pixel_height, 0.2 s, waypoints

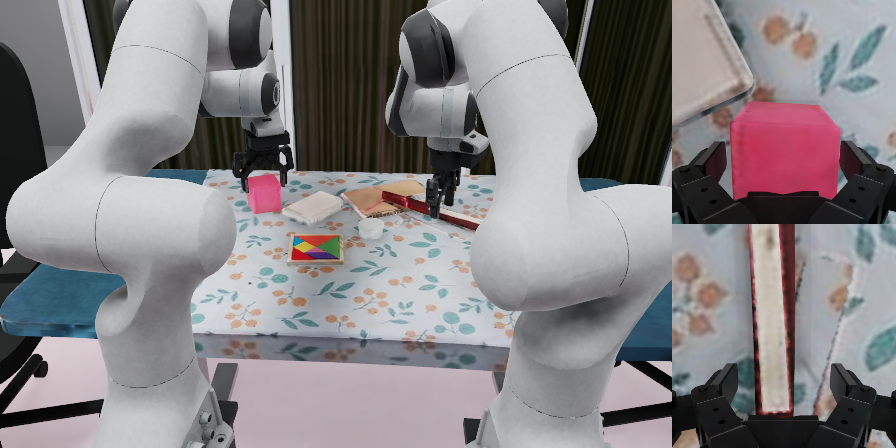R 247 609 1194, 1 100 -1, -57 0 -82, 70. L -178 586 1265, -1 100 -1, -92 -1 -38, 85. Camera 643, 0 48 88, 100 1 0

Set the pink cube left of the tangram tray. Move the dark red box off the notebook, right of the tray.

R442210025501499502499 L264188050501503499501
